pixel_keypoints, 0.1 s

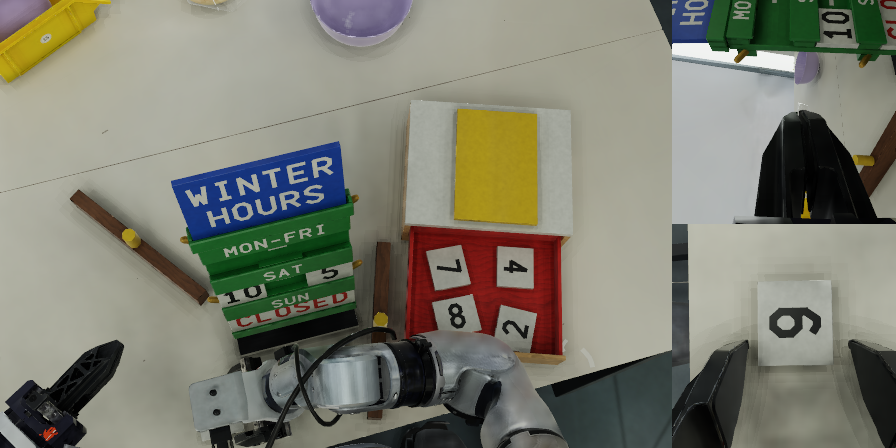R -113 210 904, -55 38 74, -23 -92 31, 57. L -207 118 744, 64 -68 36, 6 51 86, 0. Camera 939, 0 -31 -95

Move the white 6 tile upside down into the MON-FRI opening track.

R452745501402807508396758495 L175842500280697500273684500
